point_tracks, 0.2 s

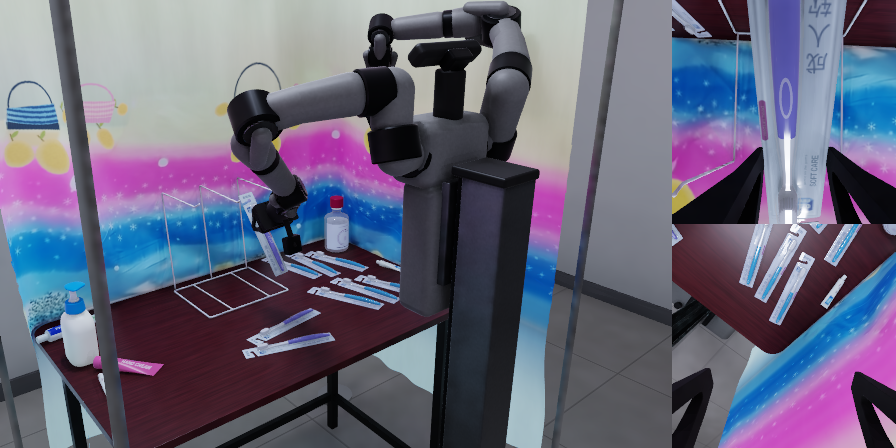R 109 -254 1684, -3 93 37, 14 -36 92, 89. L -187 1 1610, -50 34 79, -75 28 -60, 39. Camera 811, 0 -94 -34
0: (379.8, 81.2, 1.640)
1: (375.8, 132.1, 1.634)
2: (378.9, 122.9, 1.735)
10: (282.6, 207.4, 1.515)
11: (251.9, 227.8, 1.592)
12: (271.3, 221.3, 1.628)

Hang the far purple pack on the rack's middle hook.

10: (277.0, 209.6, 1.521)
11: (245.7, 224.9, 1.601)
12: (264.0, 219.8, 1.634)
